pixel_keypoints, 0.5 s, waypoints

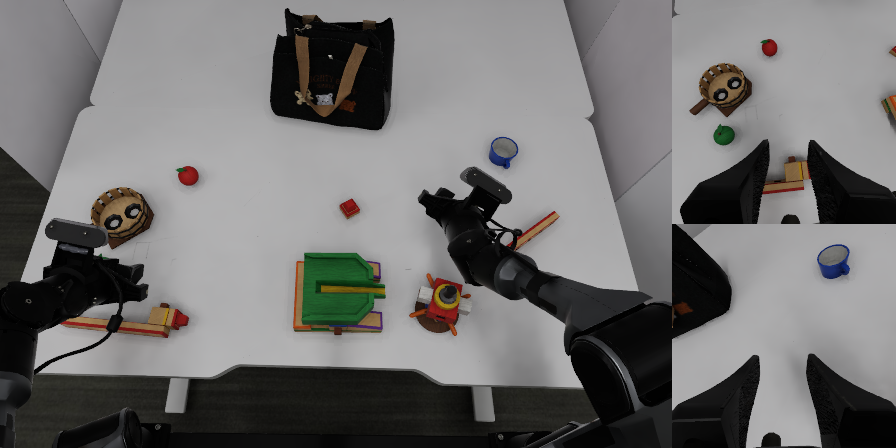R 209 -42 838, 6 -41 91, 86 49 16, 43. L -324 69 710, 13 -15 98, 98 20 -9, 35. Camera 848, 0 -45 -90

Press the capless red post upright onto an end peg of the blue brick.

R652534547656493544680525513 L238601500308573500273560500
